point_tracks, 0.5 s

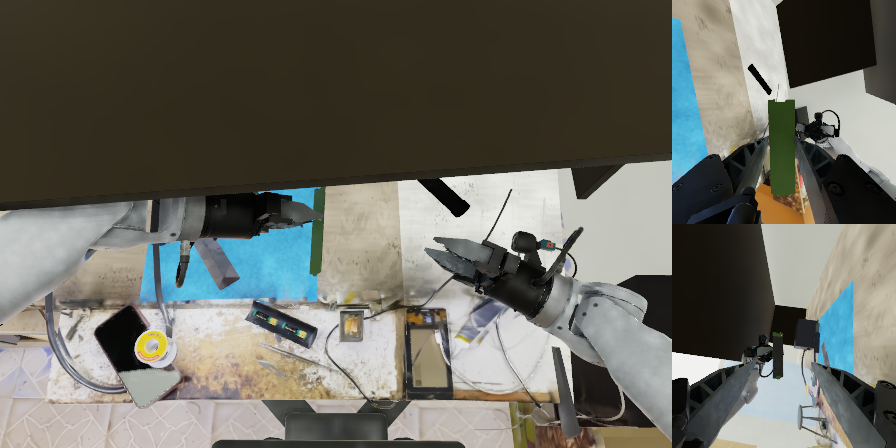R 141 33 685, -90 -41 11, 0 26 96, 64. L -35 -2 671, 85 8 52, 52 -15 -84, 31. Camera 837, 0 -38 -93
0: (518.1, 283.9, 0.672)
1: (443.1, 240.4, 0.645)
2: (431.1, 253.5, 0.726)
10: (225.6, 214.9, 0.609)
11: (320.0, 219.5, 0.649)
12: (302.0, 225.4, 0.692)

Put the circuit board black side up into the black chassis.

0: (434.0, 268.0, 0.703)
1: (379.1, 212.8, 0.649)
2: (353.6, 232.5, 0.712)
10: (247.0, 189.5, 0.619)
11: (340.2, 187.5, 0.652)
12: (325.5, 201.7, 0.692)
